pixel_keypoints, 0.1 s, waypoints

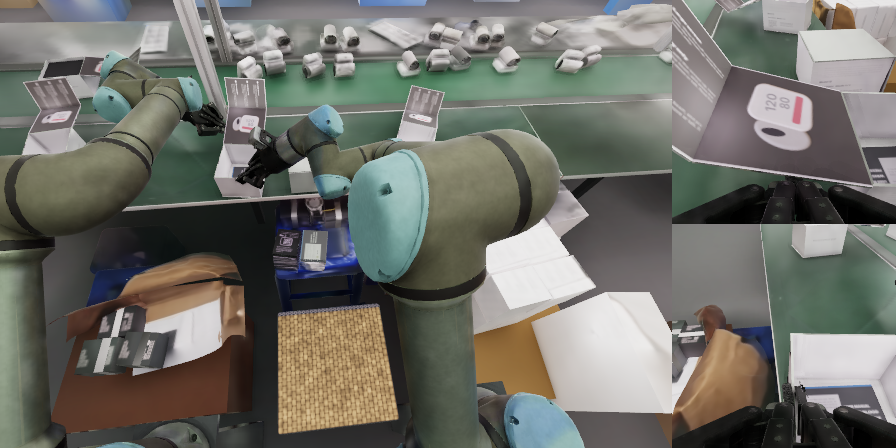R -256 -124 826, -79 32 53, 0 -86 52, 4. L -325 -283 923, 74 35 57, -1 85 -52, 0. Camera 737, 4 -52 -86

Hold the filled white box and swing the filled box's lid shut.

R437405500407436503408430498 L351320470391360470393350475
